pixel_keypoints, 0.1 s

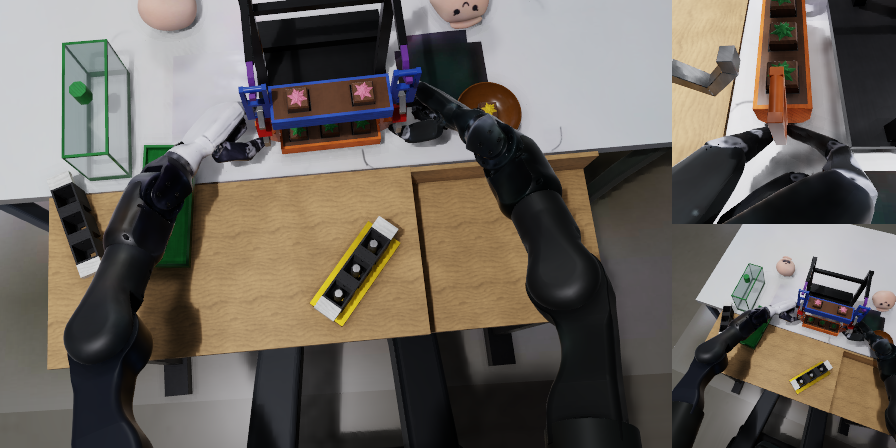R 86 -164 1043, -73 27 62, -12 -96 27, 7, tips -4 100 166, -3 128 181, -15 93 120, -33 96 122, -55 97 120. L -108 -143 1034, 74 20 64, 16 -98 12, 9, tips 0 116 157, 0 149 166, 8 104 106, 27 105 107, 46 109 109. Camera 1014, 0 -23 -97

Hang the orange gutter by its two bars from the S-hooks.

R621286472556340475555323473t500500500i500500500m500500500 L365311473433339475431358476t500500500
